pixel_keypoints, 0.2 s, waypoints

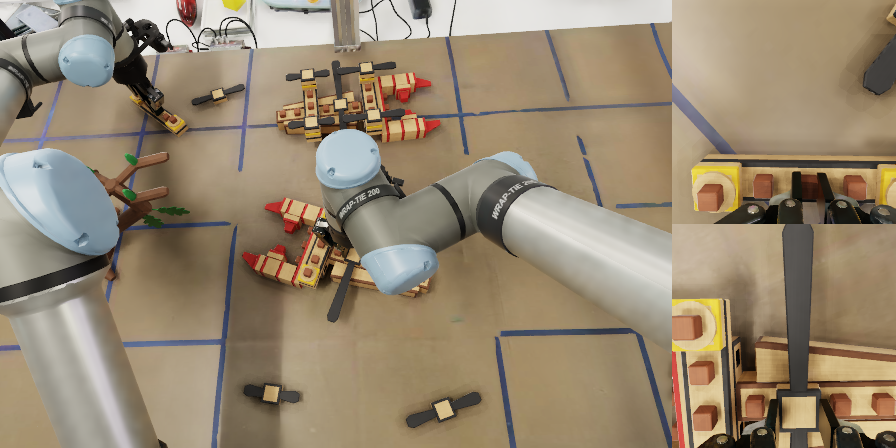R 33 53 775, 6 42 90, 94 28 -20, 30. L -413 -266 982, 7 41 91, 77 56 -31, 13. Camera 786, -7 -41 -91

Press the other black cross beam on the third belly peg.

R516503500512541497524547503 L295270500324331502319324498
